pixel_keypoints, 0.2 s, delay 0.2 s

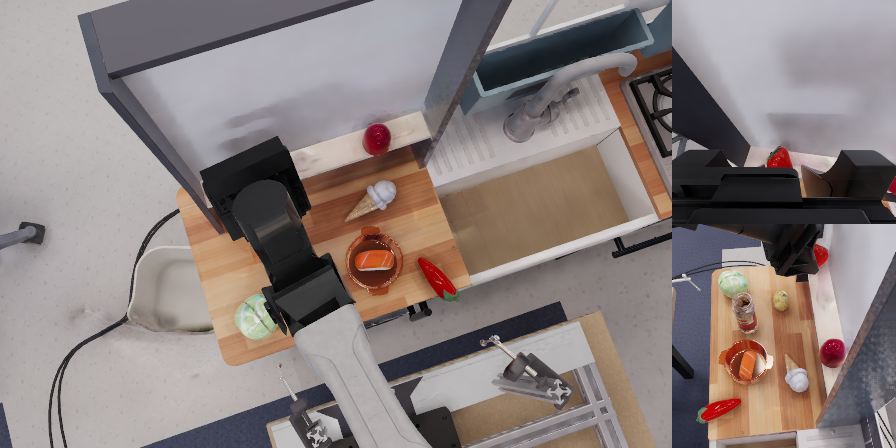R -106 -47 833, -38 -65 66, 90 -43 9, 55. Camera 966, 1 -20 -98

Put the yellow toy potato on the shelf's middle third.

R419622521403515529454514519
